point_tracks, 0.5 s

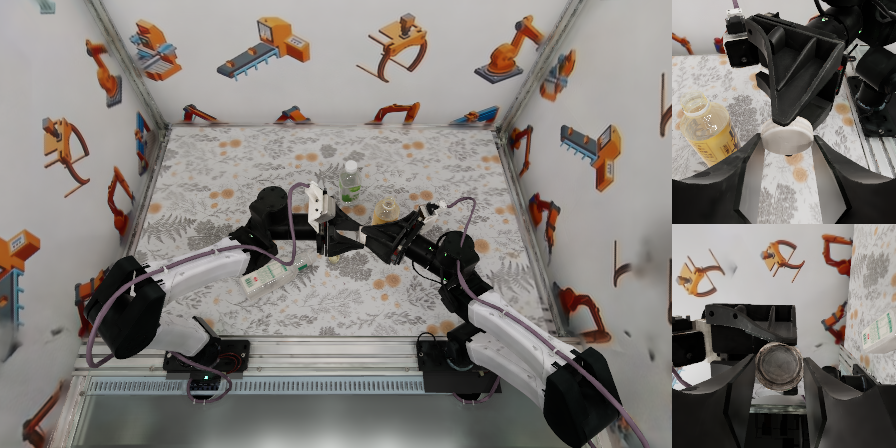R 69 22 801, -81 -52 28, -2 50 87, 38. L 49 25 798, 100 1 2, 0 87 -50, 39. Camera 945, 1 -50 -87
0: (415.7, 264.4, 0.768)
1: (369.2, 227.5, 0.776)
2: (366.6, 240.3, 0.827)
10: (303.0, 234.9, 0.796)
11: (358.9, 247.5, 0.783)
12: (358.1, 223.6, 0.813)

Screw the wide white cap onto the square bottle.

0: (415.8, 264.7, 0.767)
1: (369.5, 225.1, 0.764)
2: (365.8, 243.4, 0.837)
10: (302.3, 234.6, 0.795)
11: (358.3, 246.1, 0.783)
12: (357.6, 224.0, 0.809)
